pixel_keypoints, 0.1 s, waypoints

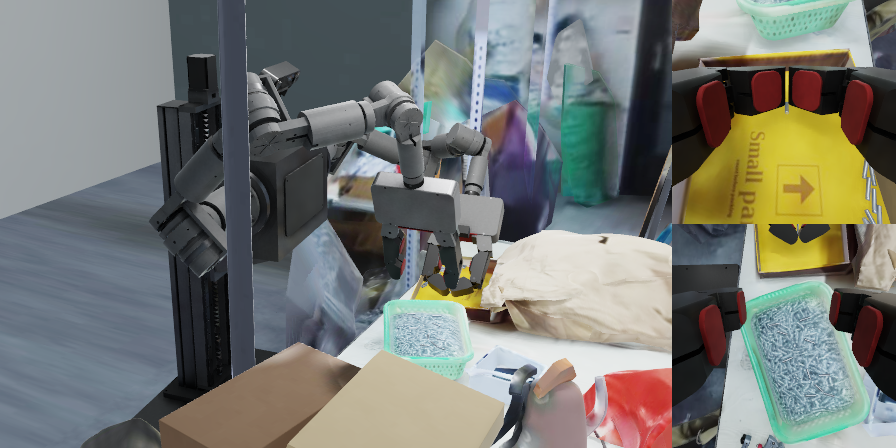R 202 114 1810, 16 70 70, 93 14 -35, 106. L 284 182 1981, -26 87 -42, -92 -10 37, 2. Base. Head 0 30. Camera 884, 0 -94 -34

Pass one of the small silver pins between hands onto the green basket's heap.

R583522500562568500614582500 L622544497611608500616609501 B500500500
